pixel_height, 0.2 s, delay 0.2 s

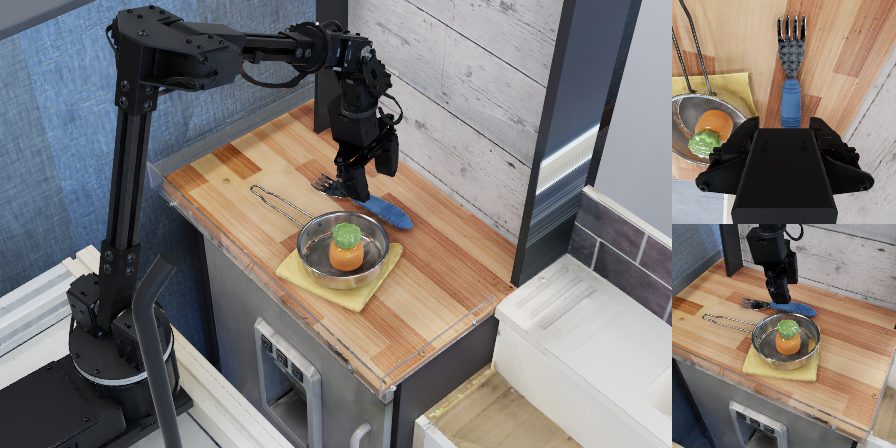R 38 754 803, 15 98 -11, 60 0 80, 45. Camera 816, 0 72 69, 100 0 0

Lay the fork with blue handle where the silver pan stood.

R377189035494500493499
